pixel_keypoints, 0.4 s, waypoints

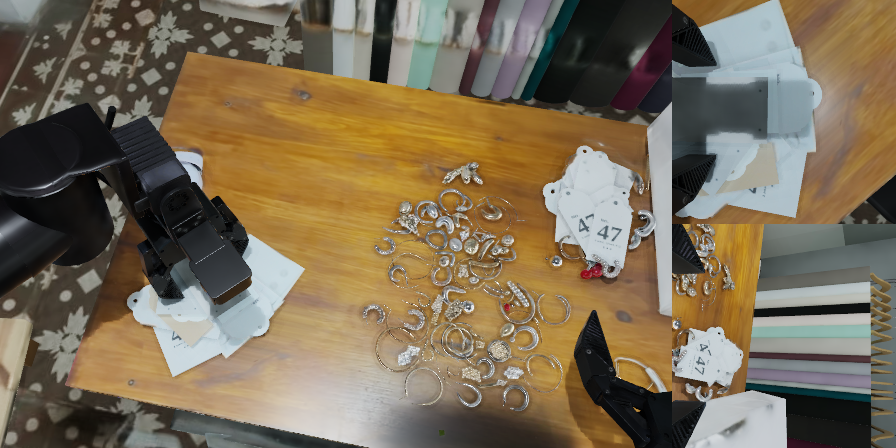R 319 84 654, -2 -77 64, 100 -2 1, 103. L -170 64 811, 2 47 88, -80 53 -27, 80. Camera 786, 0 -41 -91

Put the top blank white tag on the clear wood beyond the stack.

L351511502351596507393553496
